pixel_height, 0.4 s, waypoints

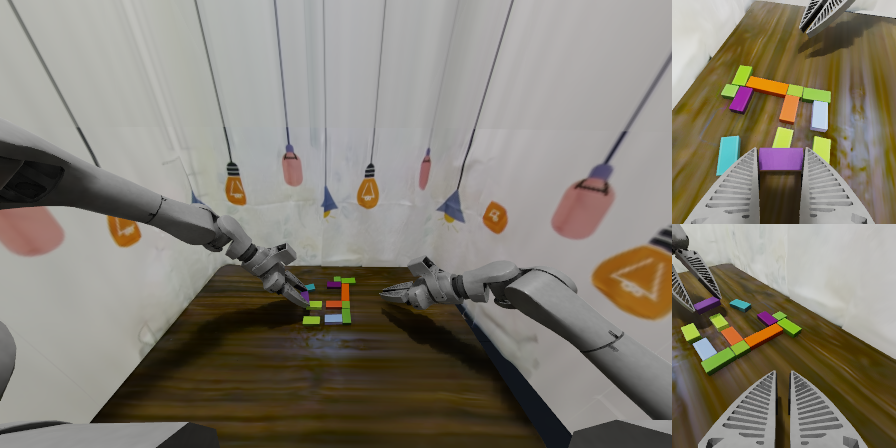R 173 515 486, -57 64 51, 66 0 75, 15. L -108 526 482, 56 82 12, 23 -1 -97, 57. Base. Camera 585, 0 45 89, 100 -1 0

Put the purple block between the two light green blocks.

R385294069500500500501 L301300054500510501490
